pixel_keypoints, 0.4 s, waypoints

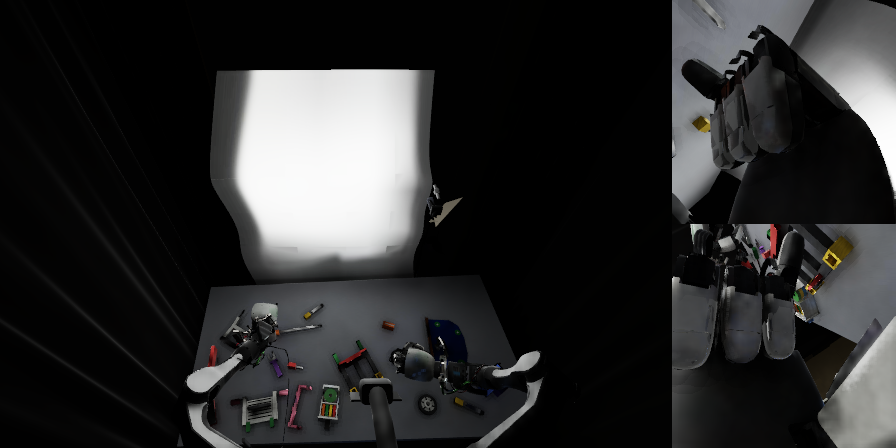R 245 459 1094, -22 45 87, 96 25 11, 69, tips 28 123 76, 31 29 84, 25 75 10, 40 75 -2, 55 74 -18. L -248 408 1227, 48 58 66, -13 -70 71, 28, tips 35 -101 69, 35 -46 71, 16 -73 11, 30 -72 -4, 44 -72 -18. Camera 1193, -2 -71 -71

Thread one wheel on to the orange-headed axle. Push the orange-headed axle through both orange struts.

R581719510553706518580699524t500500500i500500500 L414641499435649503434670497t500500500i500500500
